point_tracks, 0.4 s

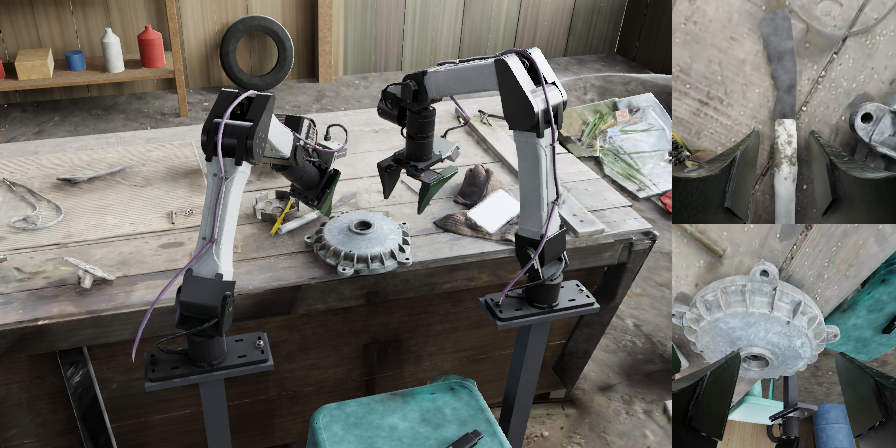R 146 -51 1388, 1 84 54, 71 38 -60, 87. L -35 -40 1533, 49 34 80, 71 39 -59, 45. Camera 812, 1 -84 -54
0: (408.2, 148.3, 1.323)
1: (386.0, 190.7, 1.420)
2: (425.1, 208.9, 1.356)
10: (293.0, 187.4, 1.437)
11: (330.6, 212.2, 1.514)
12: (311.3, 202.0, 1.553)

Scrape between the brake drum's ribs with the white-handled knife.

0: (408.2, 148.4, 1.323)
1: (386.1, 190.9, 1.420)
2: (425.1, 209.1, 1.356)
10: (293.9, 195.4, 1.445)
11: (331.0, 220.0, 1.523)
12: (312.0, 209.9, 1.561)
